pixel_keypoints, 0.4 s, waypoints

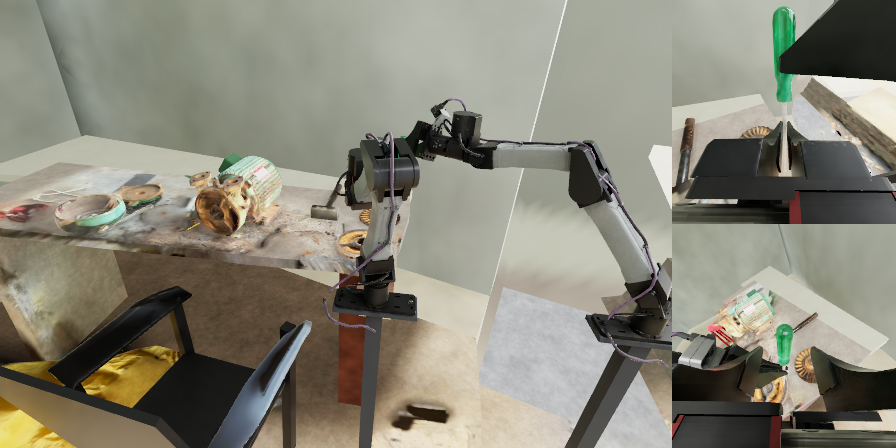R 209 -227 1167, -72 -32 61, 65 -2 76, 77. L 176 -146 1183, 67 -41 62, 74 29 -61, 6. Camera 655, 0 -87 -49

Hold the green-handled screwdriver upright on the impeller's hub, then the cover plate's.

R598401502557385505572391499 L534447497560427498555425493
